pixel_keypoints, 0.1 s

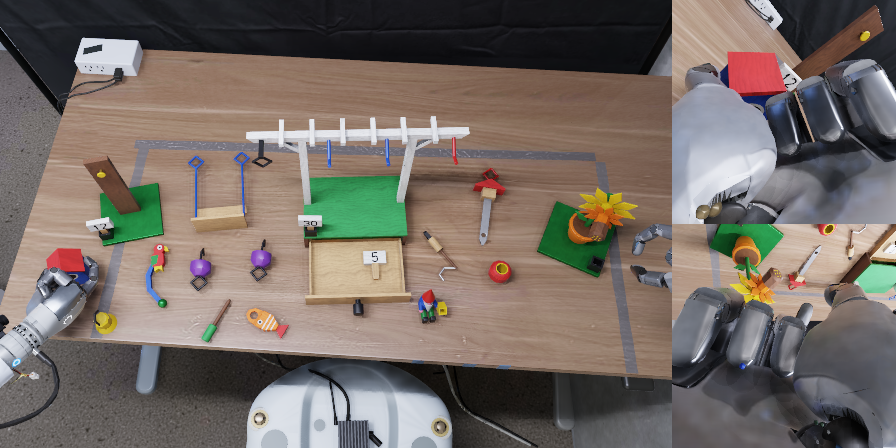R 468 56 919, -51 24 83, -35 82 -45, 20, tips -45 -151 233, -41 -176 233, -20 -146 137, 1 -146 132, 19 -154 122. L -532 82 1157, -34 -76 55, 94 -31 15, 64, tips -42 133 235, -41 209 236, -8 146 136, 12 148 131, 31 153 121. Camera 1133, 0 -43 -90

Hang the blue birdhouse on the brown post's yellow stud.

R868530500799535501796572499t500499500i500500500 L237639501254552502209573501t500500500i500500500m500500500r500500500
